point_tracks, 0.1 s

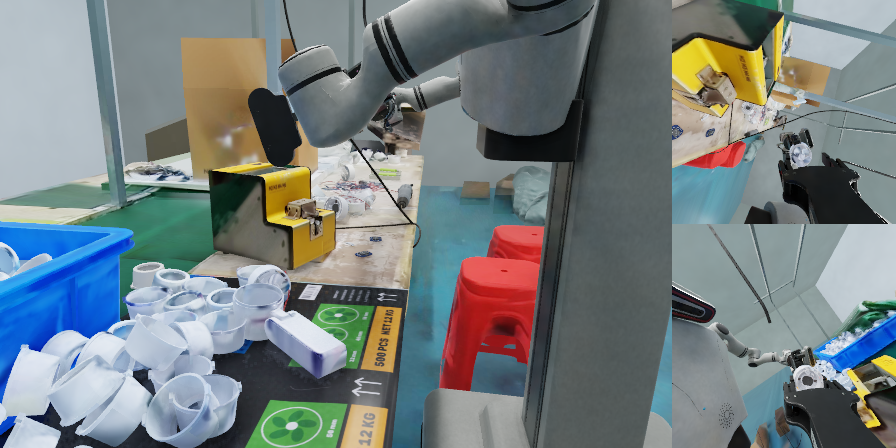R 48 -213 837, -24 17 -96, -84 45 29, 50. L 23 -195 767, 13 -21 97, -30 -94 -17, 62. Camera 274, 0 -96 -26
0: (374.3, 106.5, 0.952)
1: (380.8, 91.0, 0.827)
2: (346.1, 112.2, 0.848)
10: (341.5, 98.7, 0.651)
11: (342.5, 76.4, 0.760)
12: (357.5, 126.9, 0.774)

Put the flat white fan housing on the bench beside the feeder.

0: (373.6, 106.3, 0.951)
1: (378.6, 90.5, 0.828)
2: (349.1, 108.3, 0.843)
10: (347.5, 99.8, 0.653)
11: (347.1, 75.8, 0.761)
12: (363.0, 126.3, 0.776)
